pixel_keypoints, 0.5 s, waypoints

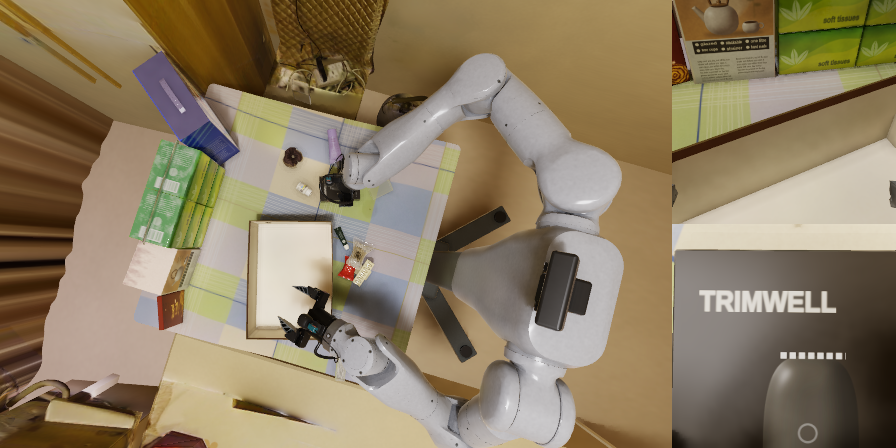R 12 -114 1110, -24 8 97, -5 -100 7, 82. L -119 202 900, -75 -31 59, 42 -91 6, 83. Camera 1134, 0 -7 -100

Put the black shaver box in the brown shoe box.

R514437506505469506503426505
